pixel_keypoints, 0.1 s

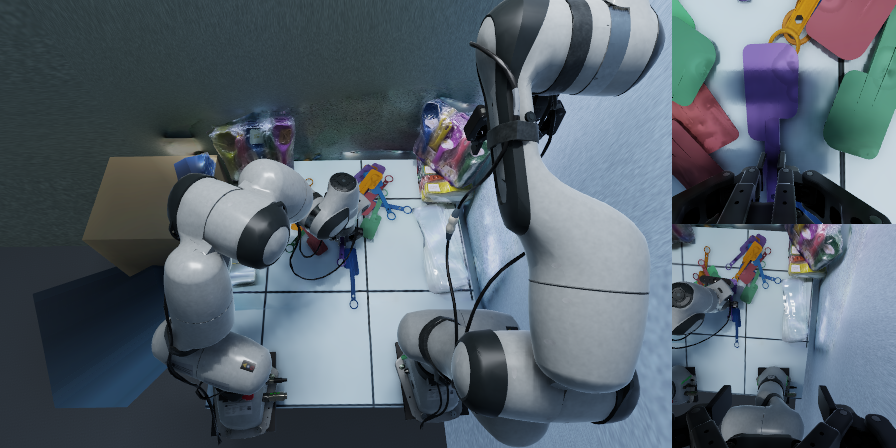R 299 -135 719, 1 48 88, 100 -7 3, 90. L 21 61 1300, 1 48 88, 100 5 -3, 15. Camera 1183, -1 -48 -88

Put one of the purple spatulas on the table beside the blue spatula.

R688317500632394500690388500 L505499486508525487503525487
